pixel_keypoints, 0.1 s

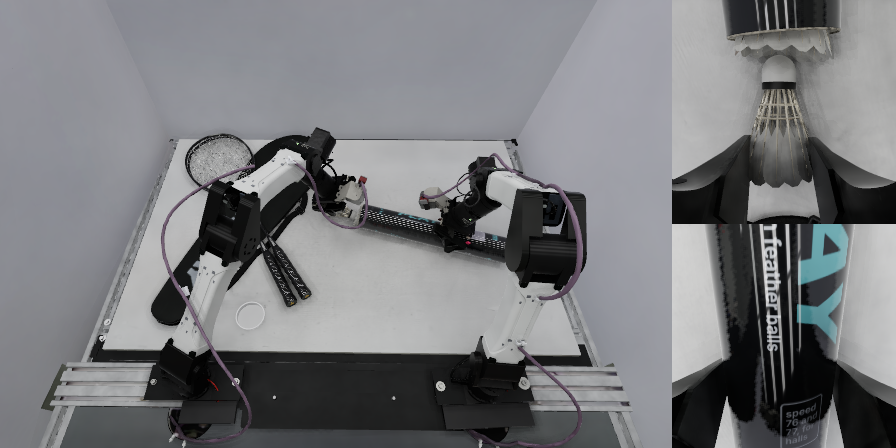R 304 37 975, -41 42 81, 27 -79 55, 68. L 4 -52 1022, 58 46 67, -33 89 -32, 44. Camera 854, -1 -57 -82

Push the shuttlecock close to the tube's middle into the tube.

R644492503610534510612507494 L484444490505491493512465491
